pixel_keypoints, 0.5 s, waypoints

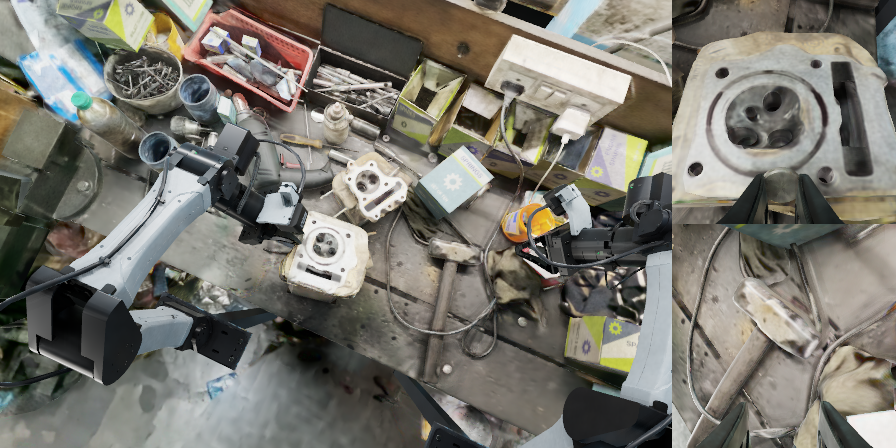R 340 41 685, -52 5 86, 82 -27 51, 34. L -74 21 711, 69 46 56, -26 88 -40, 16. Camera 844, 0 -18 -98

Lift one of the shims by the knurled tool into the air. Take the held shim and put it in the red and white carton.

R753578504666567446673564466 L478512503539564423543549418
